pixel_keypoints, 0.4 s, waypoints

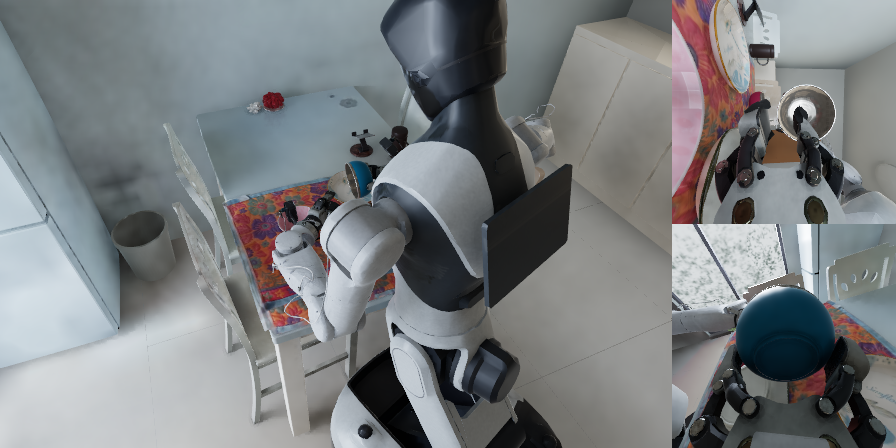R 77 -141 1384, -97 19 -18, -25 -48 84, 115. L -14 -81 1396, 46 -65 60, -8 -71 -70, 30. Camera 1054, 0 -72 -69

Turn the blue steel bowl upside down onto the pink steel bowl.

R575412488543438521537422499 L476499500494452497495472502
